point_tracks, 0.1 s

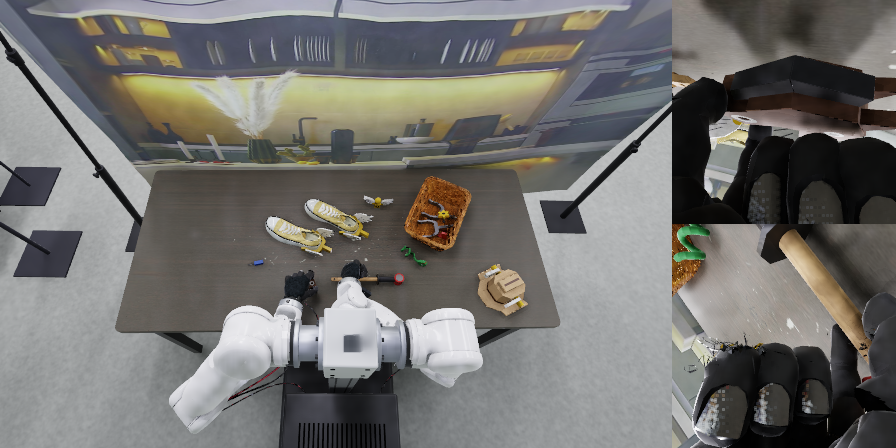R 78 208 1397, 17 47 87, -3 88 -47, 13, tips 11 -144 199, 10 -160 189, 2 -128 109, 15 -127 98, 24 -125 89. L -83 217 1355, 69 10 72, -35 -82 45, 25, tips -13 142 190, -6 170 186, -18 123 105, -6 123 92, 0 126 80. Camera 1347, 2 -47 -88
0: (352.5, 267.6, 1.294)
1: (356.7, 275.1, 1.405)
2: (356.6, 283.6, 1.390)
3: (0.011, -0.144, 0.199)
4: (0.010, -0.160, 0.189)
5: (0.002, -0.128, 0.109)
6: (0.015, -0.127, 0.098)
7: (0.024, -0.125, 0.089)
10: (287.7, 283.9, 1.269)
11: (311.4, 278.0, 1.365)
12: (315.4, 289.0, 1.345)
13: (-0.013, 0.142, 0.190)
14: (-0.006, 0.170, 0.186)
15: (-0.018, 0.123, 0.105)
16: (-0.006, 0.123, 0.092)
17: (0.000, 0.126, 0.080)

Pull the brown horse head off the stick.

0: (353.9, 267.8, 1.292)
1: (357.9, 273.0, 1.408)
2: (357.9, 286.1, 1.384)
3: (0.002, -0.137, 0.203)
4: (0.005, -0.169, 0.194)
10: (287.9, 288.7, 1.288)
11: (311.8, 285.0, 1.380)
12: (313.8, 289.7, 1.371)
